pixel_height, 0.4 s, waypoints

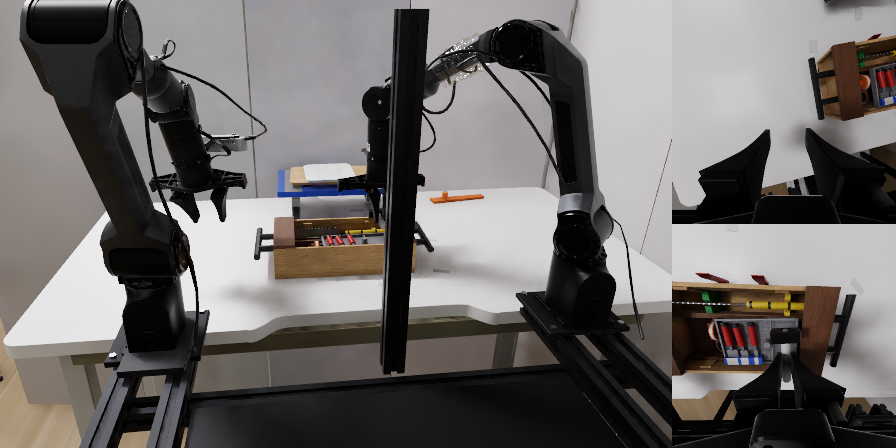R 85 375 891, 0 100 2, 99 -1 15, 10. L -227 342 823, 9 95 29, 99 -7 -9, 43. Camera 475, 0 40 92, 100 0 0

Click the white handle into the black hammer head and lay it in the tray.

R379228077498502501490 L204215131505504505501
